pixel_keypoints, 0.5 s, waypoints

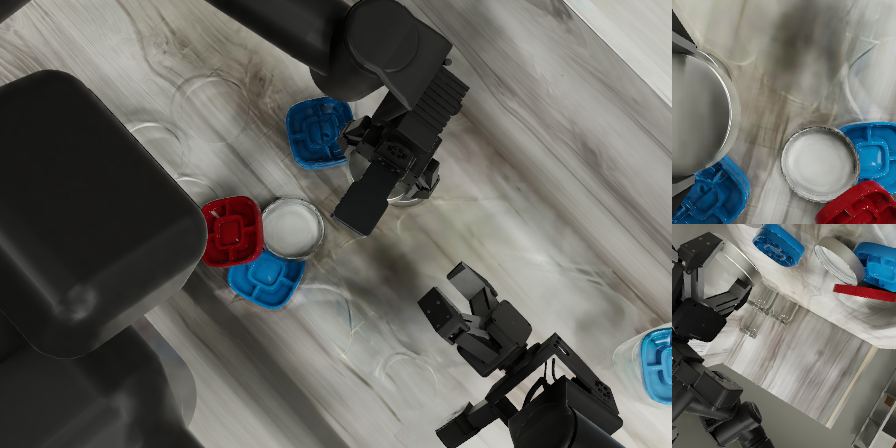R 106 53 1009, -68 -72 13, -37 19 -91, 107. L 57 -69 1133, -15 21 97, -84 -54 -1, 86. Camera 1201, 0 -17 -99

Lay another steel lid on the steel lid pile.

R672692499611553500579594500 L577368502531379506595439501
